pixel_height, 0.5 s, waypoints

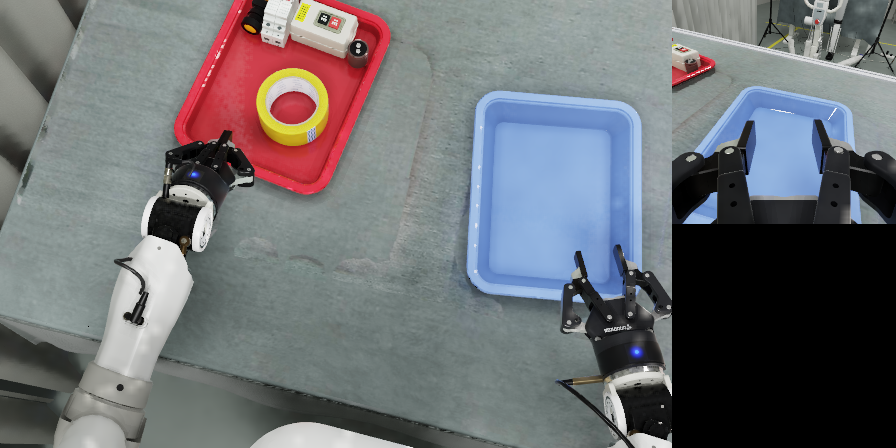R 340 1055 240, -11 24 96, 99 -9 14, 48. L -159 1133 432, 20 58 79, -97 3 22, 3. Camera 1237, 0 97 26, 100 0 0

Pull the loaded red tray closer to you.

R564244180486467492499 L204119074457489510499
